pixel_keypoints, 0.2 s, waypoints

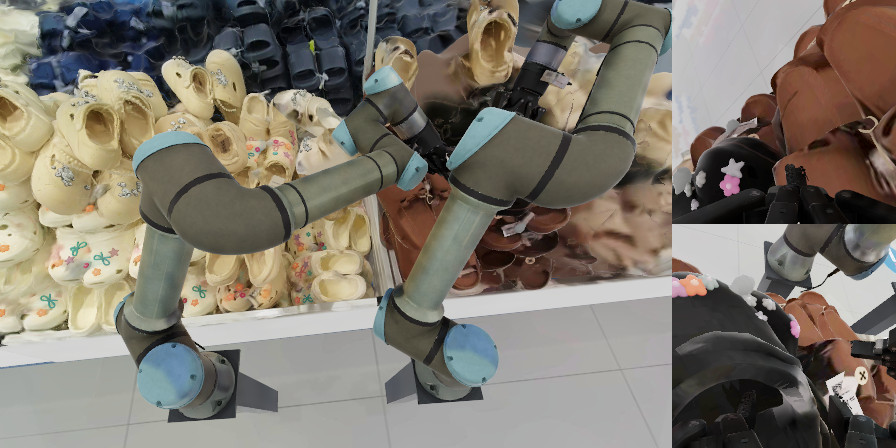R 429 -227 895, -33 85 40, -92 -21 -32, 56. L 294 -119 894, 64 62 45, -62 8 78, 0. Camera 1891, -1 -50 -87

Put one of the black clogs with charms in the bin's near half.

R689306503674381503652368504 L588382504608434507618431500
